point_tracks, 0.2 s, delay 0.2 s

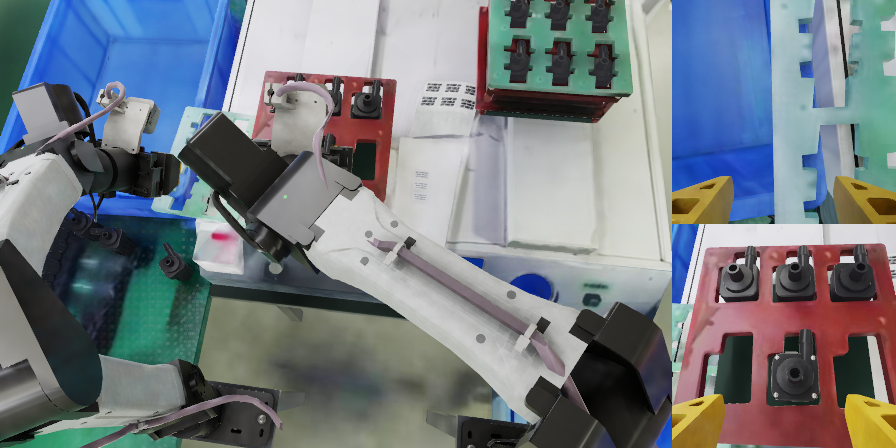R -37 -86 591, 9 -43 90, 99 8 -6, 61. L -283 -89 730, 16 -16 97, 97 19 -13, 50. Camera 880, -6 -33 -94
0: (289.3, 190.8, 0.484)
1: (274.4, 152.9, 0.594)
2: (338.9, 157.8, 0.589)
10: (103.5, 170.1, 0.613)
11: (174.0, 170.3, 0.726)
12: (132.2, 162.7, 0.735)

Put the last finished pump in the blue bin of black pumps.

0: (291.3, 191.0, 0.499)
1: (279.4, 155.9, 0.612)
2: (342.6, 160.1, 0.604)
10: (103.5, 170.1, 0.613)
11: (173.8, 170.3, 0.726)
12: (132.4, 162.7, 0.735)
